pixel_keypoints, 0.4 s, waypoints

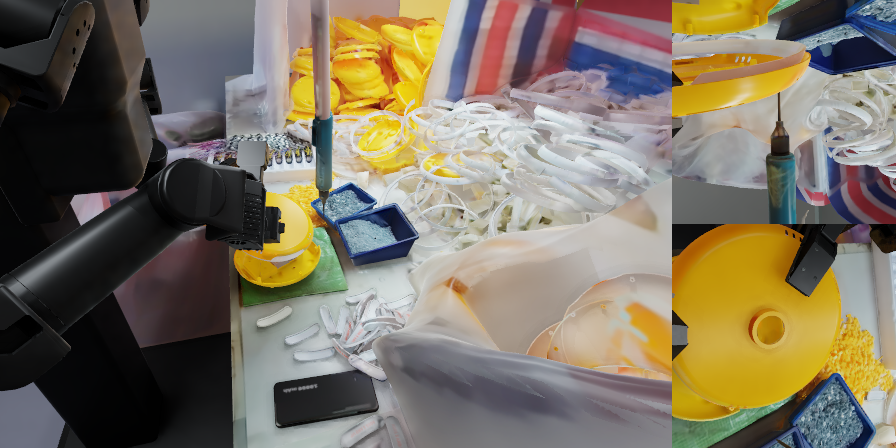R -132 22 758, 2 21 98, 100 1 -2, 0. L -184 -37 866, 89 29 -36, -1 -77 -63, 18. Camera 613, -1 -81 -59

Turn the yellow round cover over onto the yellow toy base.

R418498500427517500437517500 L380463495421479498422489484
